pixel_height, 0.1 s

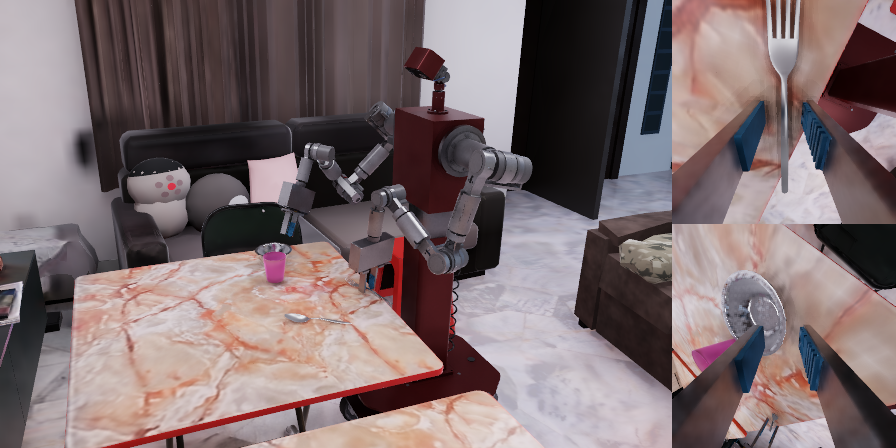R -171 750 1979, -26 89 -37, 51 46 73, 32. L 97 822 1686, -9 99 10, 75 1 66, 32. Camera 834, 0 34 94, 100 0 0

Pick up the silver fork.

R288232081500500499501 L367287008500501500468
